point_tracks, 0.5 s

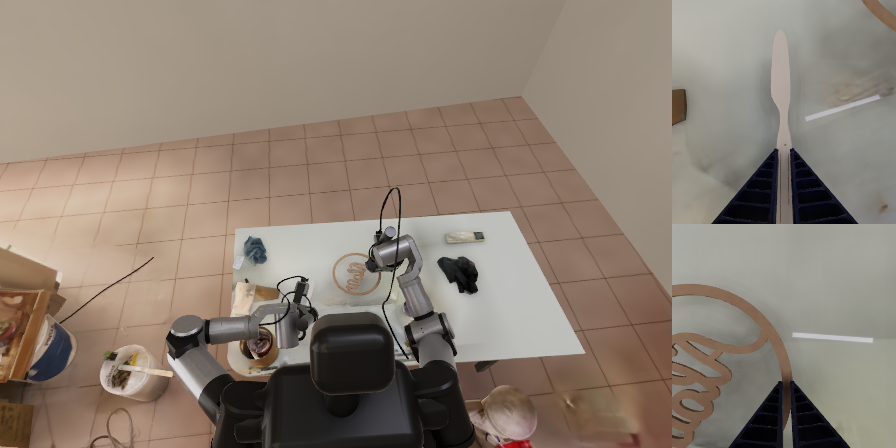R 165 174 1388, -9 27 96, 99 -11 12, 9. L -111 310 1316, 12 4 99, 98 16 -13, 13. Camera 1310, -2 -56 -83
0: (386.4, 264.5, 1.273)
1: (375.8, 270.1, 1.387)
2: (383.1, 269.1, 1.390)
10: (297.8, 316.7, 1.197)
11: (309.8, 310.6, 1.314)
12: (301.0, 308.8, 1.318)

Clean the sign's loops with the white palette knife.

0: (392.0, 254.0, 1.198)
1: (373.6, 267.5, 1.292)
2: (378.7, 269.0, 1.297)
10: (290.9, 316.7, 1.172)
11: (308.1, 306.6, 1.283)
12: (303.2, 303.9, 1.288)
